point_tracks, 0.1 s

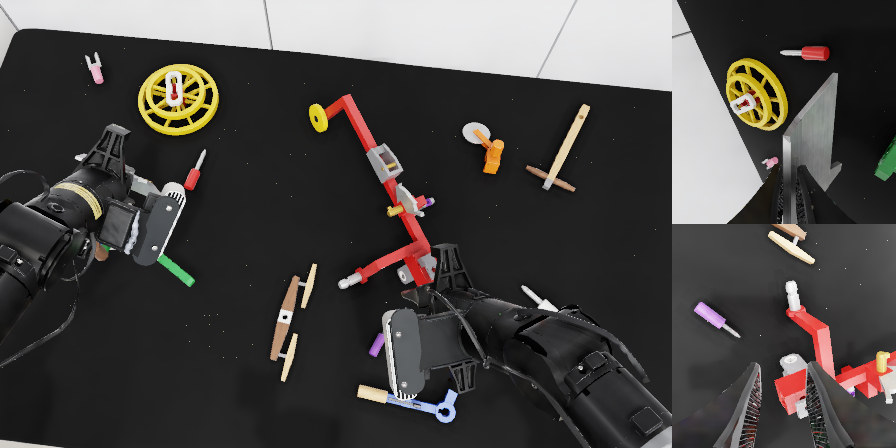R 86 89 675, -38 -5 92, -14 -98 -11, 23. L -241 -55 707, 3 -33 94, -41 86 32, 6. Camera 800, 0 -36 -93
0: (482.3, 329.0, 0.565)
1: (418.3, 325.3, 0.678)
2: (413.2, 286.9, 0.673)
10: (78.4, 208.5, 0.594)
11: (119.6, 185.6, 0.711)
12: (126.4, 165.7, 0.703)

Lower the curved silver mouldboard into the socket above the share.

10: (45.8, 211.4, 0.575)
11: (88.4, 201.5, 0.695)
12: (92.0, 184.2, 0.691)
